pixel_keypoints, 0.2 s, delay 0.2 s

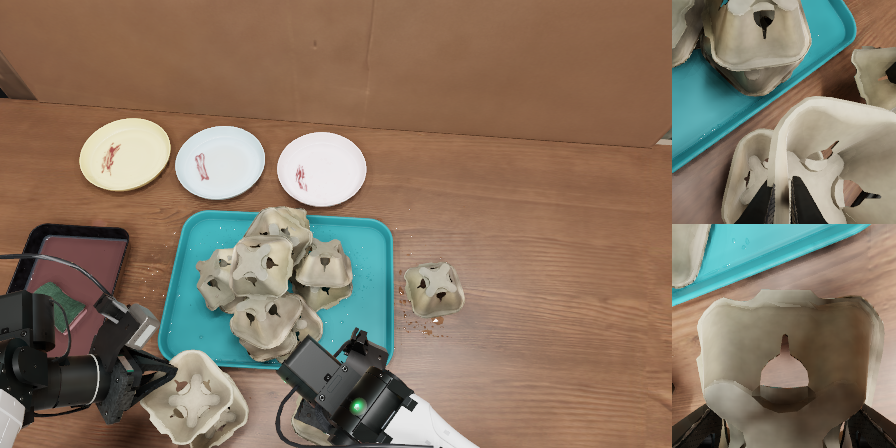R -3 268 700, -16 35 92, 91 42 0, 61. L -232 202 661, 67 13 73, 66 36 -66, 8. Camera 847, 2 -47 -88

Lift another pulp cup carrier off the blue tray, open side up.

R543751466489716457511734476 L239733500336726504329713496
